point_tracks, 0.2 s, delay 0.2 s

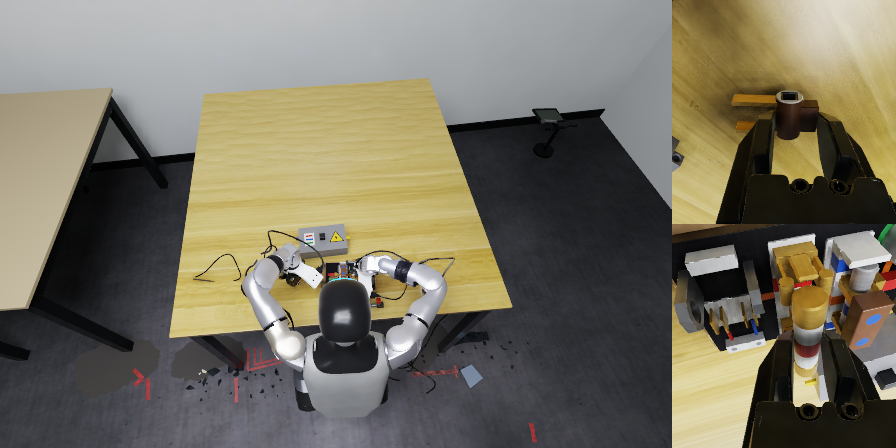R 64 159 1216, -23 21 95, -97 -12 -21, 17. L -145 198 1233, -4 60 80, -53 66 -52, 28. Camera 1181, -1 -53 -85
0: (365.9, 267.2, 1.102)
1: (360.0, 270.9, 1.220)
2: (349.7, 269.9, 1.212)
10: (292.0, 263.5, 1.137)
11: (290.0, 286.4, 1.220)
12: (298.2, 276.1, 1.245)

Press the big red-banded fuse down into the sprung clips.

0: (365.3, 267.7, 1.104)
1: (357.2, 271.6, 1.219)
2: (351.4, 271.0, 1.215)
10: (292.0, 263.5, 1.137)
11: (291.2, 285.0, 1.224)
12: (297.2, 277.4, 1.242)
